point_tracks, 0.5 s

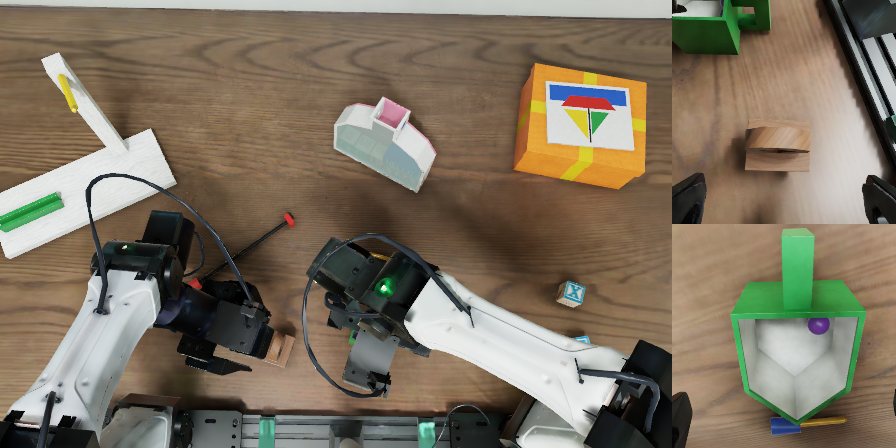R 64 140 803, 2 27 96, -95 -29 10, 96. L -116 162 783, 60 45 67, -30 90 -33, 75. Camera 892, 2 -33 -95
0: (386.6, 311.6, 0.687)
1: (419.7, 333.8, 0.797)
2: (342.2, 309.3, 0.808)
10: (187.0, 310.4, 0.703)
11: (241.2, 373.2, 0.768)
12: (264.9, 307.7, 0.799)

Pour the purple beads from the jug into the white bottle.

0: (382.4, 315.2, 0.713)
1: (414.1, 335.6, 0.824)
2: (339.0, 311.0, 0.834)
10: (186.8, 310.4, 0.703)
11: (241.0, 373.4, 0.768)
12: (264.8, 307.4, 0.799)
